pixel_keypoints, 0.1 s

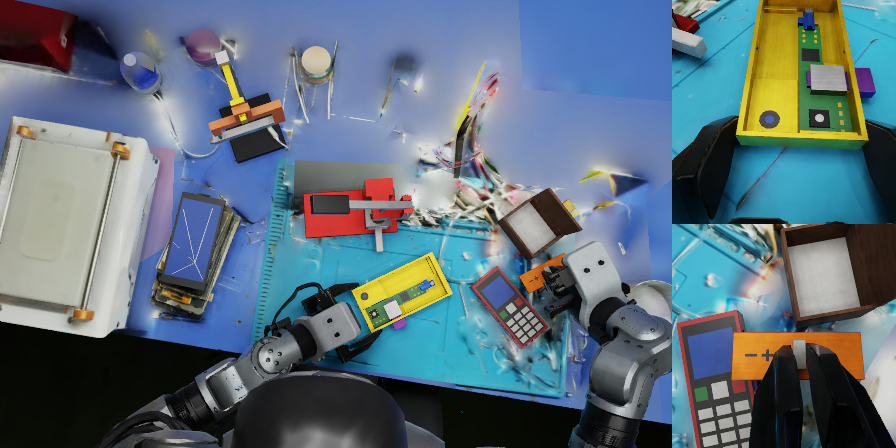R 297 69 804, -31 -39 87, 90 -43 13, 6. L 42 126 853, 78 -30 55, 44 89 -13, 68. Camera 873, 1 -14 -99

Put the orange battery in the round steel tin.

R797647487726577489739569488 L462679500540662501517595499
